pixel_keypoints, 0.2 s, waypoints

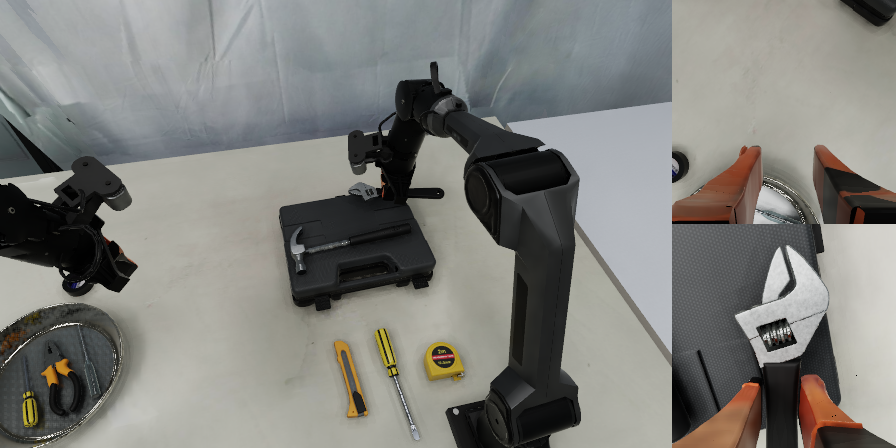R 102 -67 838, -11 56 82, 0 -82 57, 22. L -296 49 585, 20 34 92, 77 52 -36, 32. Camera 717, 2 -62 -78

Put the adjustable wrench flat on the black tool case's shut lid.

R524398490514467499512456483 L156627421258645449228621440
